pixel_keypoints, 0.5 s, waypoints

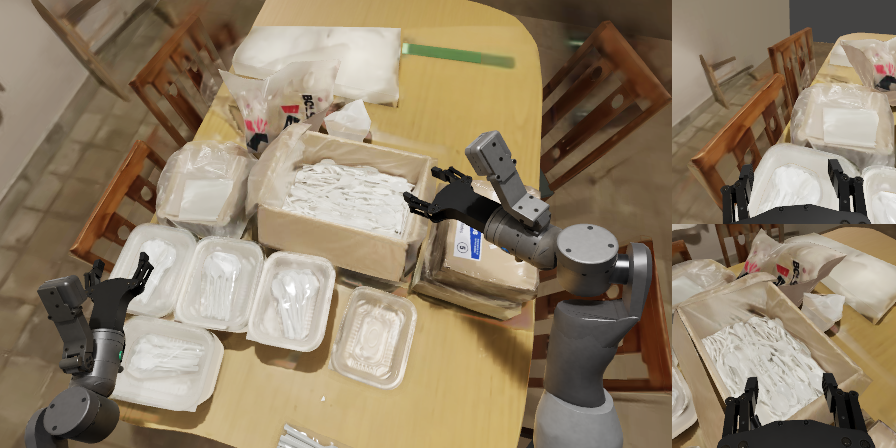R 147 -64 607, -57 -43 70, 74 -64 21, 61. L -387 69 656, -17 -77 62, 98 -17 5, 72. Camera 803, 0 -41 -91

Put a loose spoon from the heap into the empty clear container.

R613438601558459624574421614
